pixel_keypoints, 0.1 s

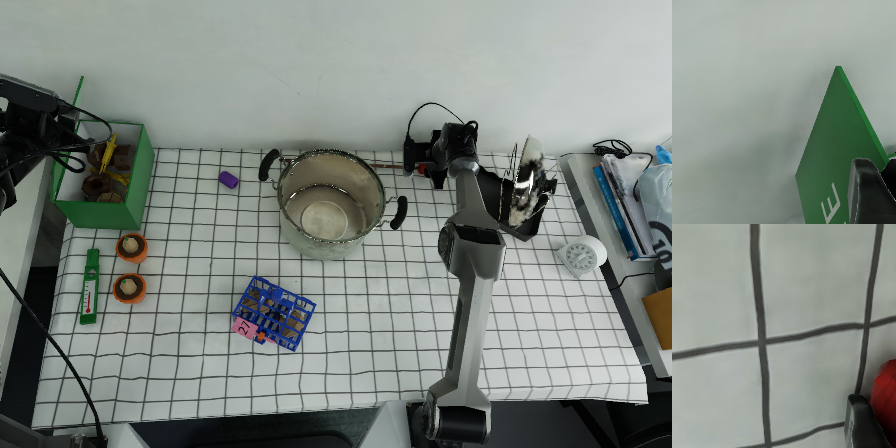R 235 -141 1078, -5 16 99, 2 -99 16, 29. L -460 -189 721, -4 -60 80, 91 30 27, 24. Camera 864, 16 -45 -88

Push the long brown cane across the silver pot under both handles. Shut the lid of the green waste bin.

R609387482595417486595406482 L220390519259350518233333511
